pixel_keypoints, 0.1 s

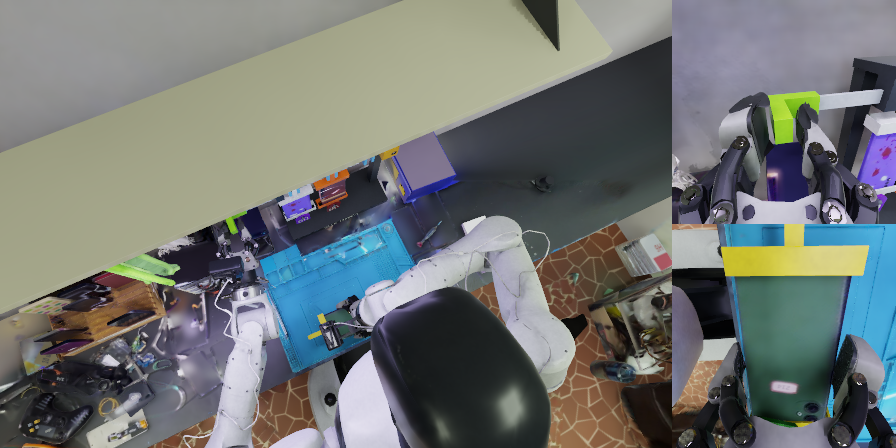R 39 271 1120, -33 36 87, -40 -89 22, 89. L -243 2 938, -22 -98 0, 97 -22 7, 22. Camera 1228, 0 -27 -96

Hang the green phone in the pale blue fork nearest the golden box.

R538622501521651502511607494 L409575500405499500390504500
